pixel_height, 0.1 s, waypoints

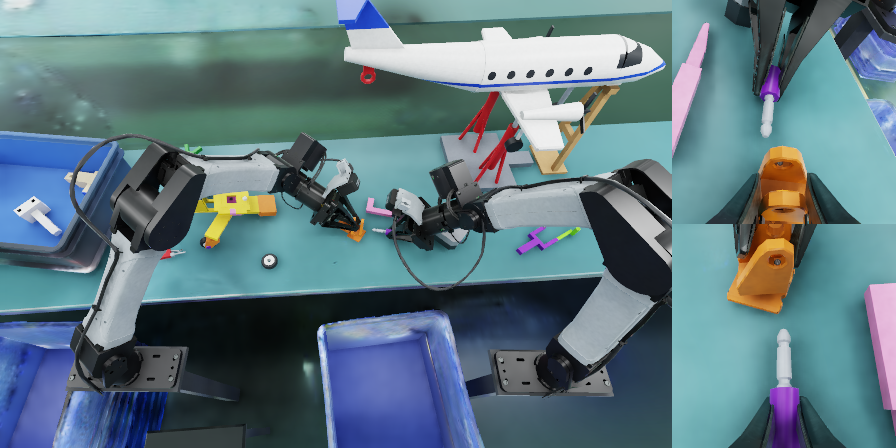R 124 700 373, -70 71 11, 22 7 97, 12. L 35 682 390, 81 45 -37, -17 -42 -89, 23. Camera 714, -1 87 49, 100 1 0

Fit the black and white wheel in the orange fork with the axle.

R392228034505495508488 L355223031502500501489
